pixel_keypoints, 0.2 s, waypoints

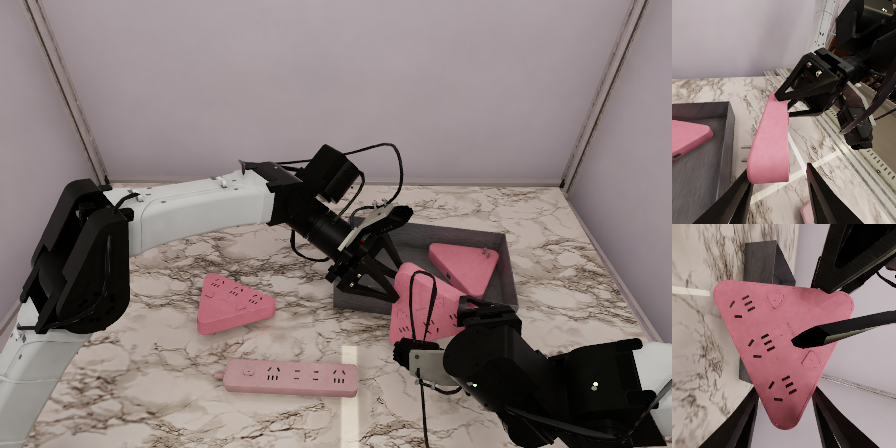R 179 130 603, -7 -33 94, -9 -94 -34, 54. L 87 88 634, 79 61 -8, -41 43 -80, 51. Camera 632, 1 -77 -64

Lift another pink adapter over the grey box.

R667727501629657489629626513 L502536522557634520571593525
